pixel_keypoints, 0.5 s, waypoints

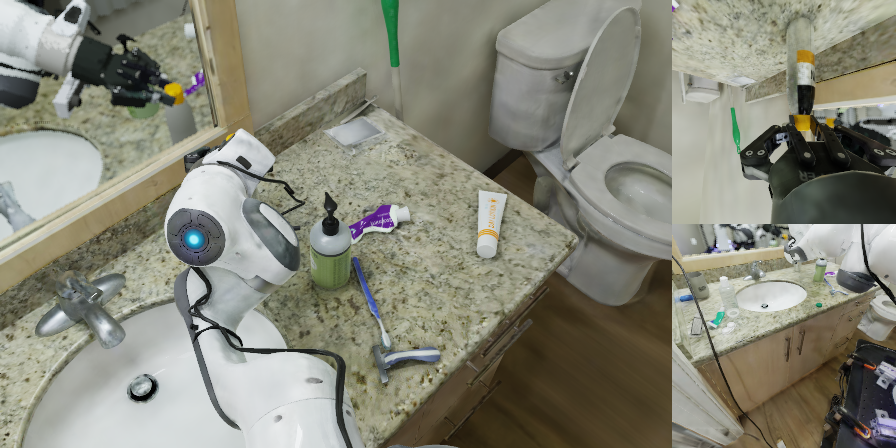R -166 -126 1003, -1 -43 90, -100 1 -1, 31. Camera 879, 1 -63 -78

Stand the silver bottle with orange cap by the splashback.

R385426502401387501389387501
